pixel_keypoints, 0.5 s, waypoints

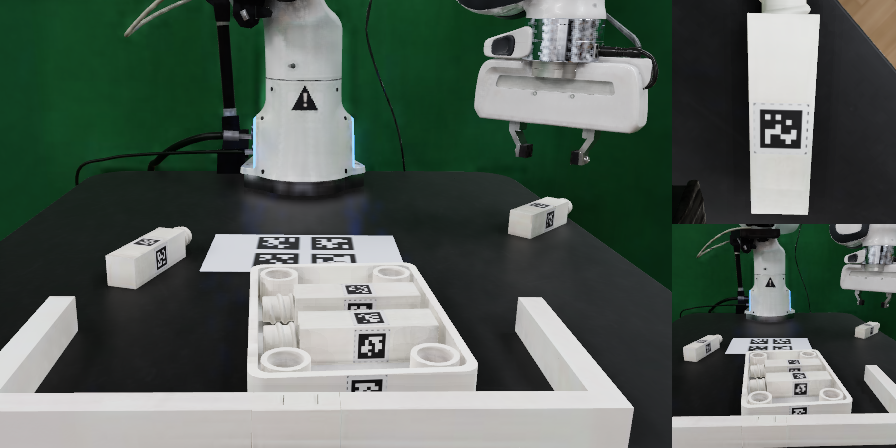R 261 -86 835, -2 96 27, 76 19 -62, 55. Camera 239, 2 -96 -28

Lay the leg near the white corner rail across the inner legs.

R720232508681377510742390505
